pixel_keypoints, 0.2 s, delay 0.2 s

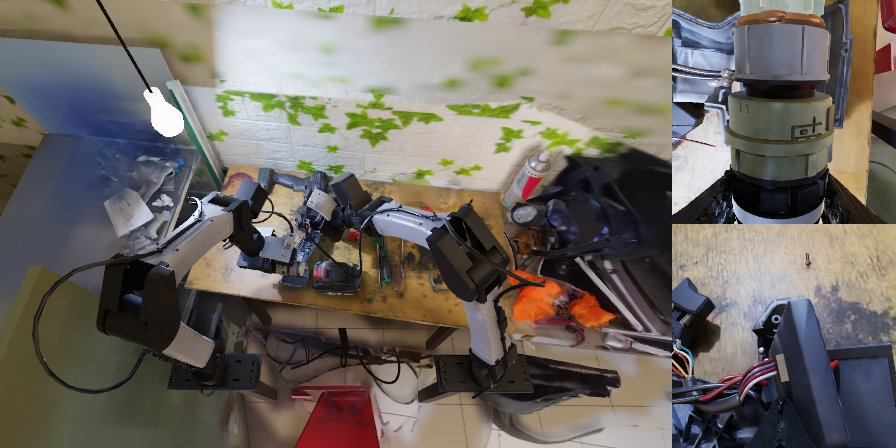R -51 0 979, -64 14 76, 37 -81 46, 0. L -163 97 906, 27 52 81, -19 85 -49, 42. Camera 906, -2 -49 -87

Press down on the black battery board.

R512487514484504516486495516 L413523500434563511437553489
